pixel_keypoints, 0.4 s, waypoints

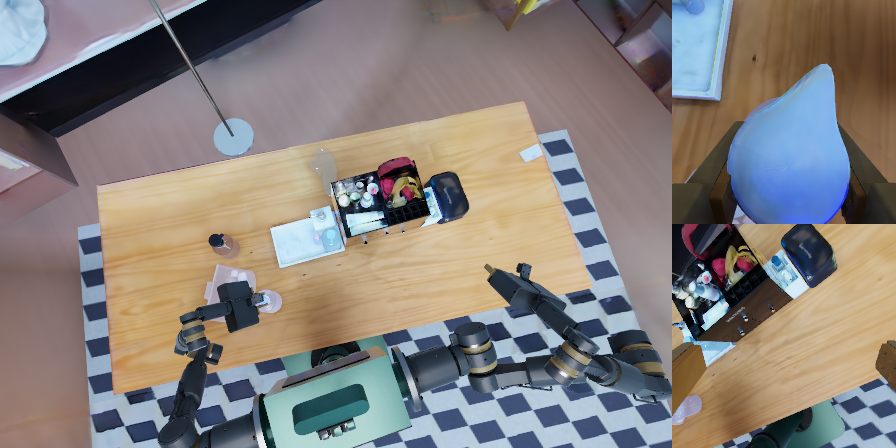R 421 124 982, -17 -36 92, 90 32 29, 72. L -241 248 1262, 54 0 84, 33 92 -21, 29. Camera 1475, 0 -22 -98

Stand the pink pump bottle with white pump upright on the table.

L399623502428621503425605501
